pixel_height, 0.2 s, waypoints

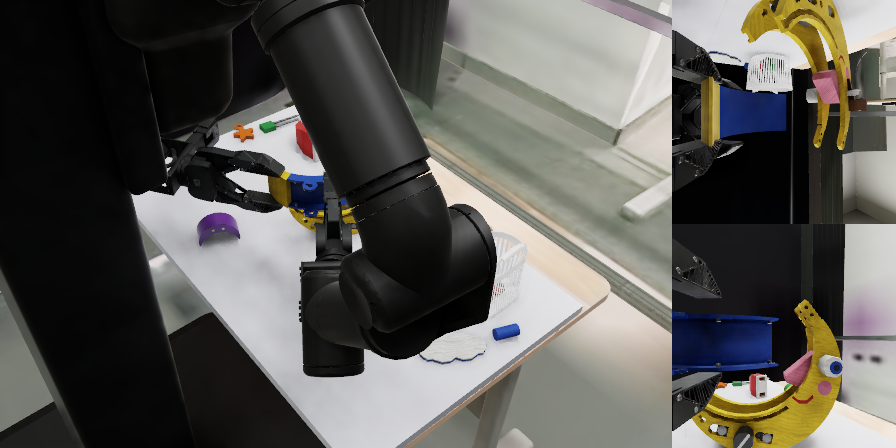R -4 731 860, -3 -1 100, 1 100 1, 78. L -89 733 883, 96 0 -26, 0 -100 -1, 61. Camera 898, 0 68 73, 100 0 0

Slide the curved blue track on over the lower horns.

R332206165499500500501 L280187165499501500459
